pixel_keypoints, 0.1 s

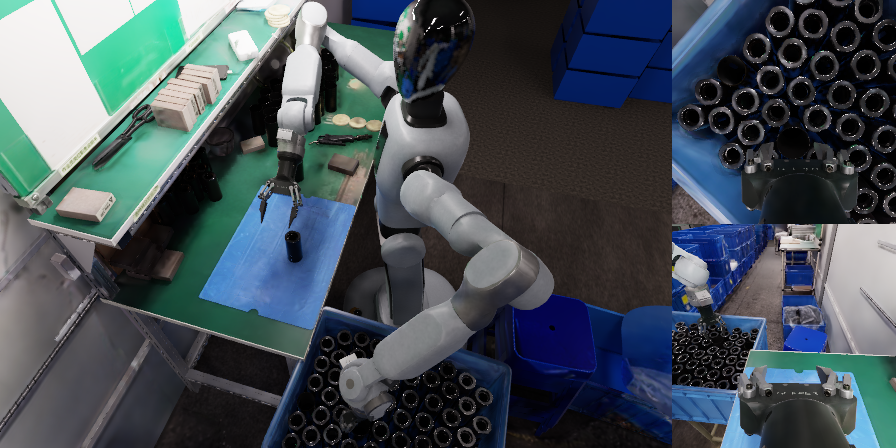R -163 -2 1122, -20 98 -7, -97 -19 15, 75. L 61 504 1052, 0 64 77, 90 -33 28, 63. Camera 1093, 0 -64 -77

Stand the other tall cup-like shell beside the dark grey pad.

R449435500458504500423494501 L526778511537789509510809511
